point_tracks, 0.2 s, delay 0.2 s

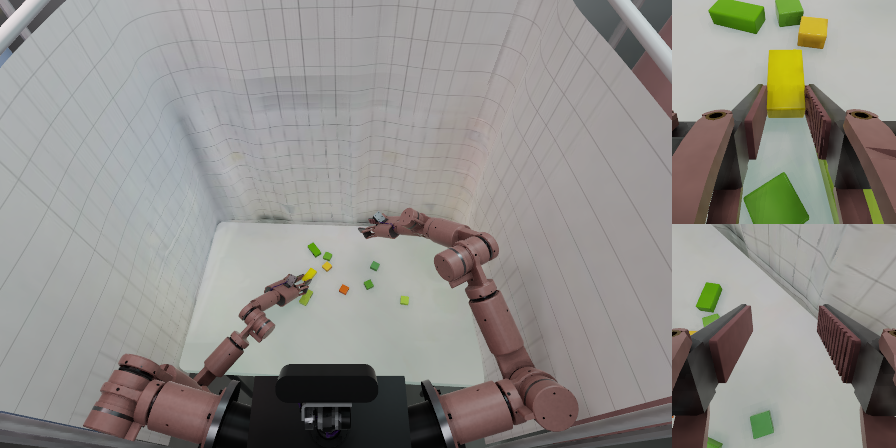R 110 6 1403, -48 -3 88, 71 -60 37, 47. L -116 207 1439, 45 -16 88, 82 48 -33, 27. Camera 1340, -1 -55 -83
0: (386.0, 226.6, 1.298)
1: (360.0, 231.1, 1.391)
2: (372.6, 220.1, 1.416)
10: (286.6, 289.8, 1.333)
11: (309.7, 283.1, 1.431)
12: (299.7, 276.5, 1.446)

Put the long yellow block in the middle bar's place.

0: (385.0, 228.5, 1.299)
1: (358.9, 232.9, 1.391)
2: (371.6, 221.9, 1.417)
10: (287.0, 290.2, 1.336)
11: (308.7, 282.7, 1.436)
12: (301.1, 277.6, 1.447)
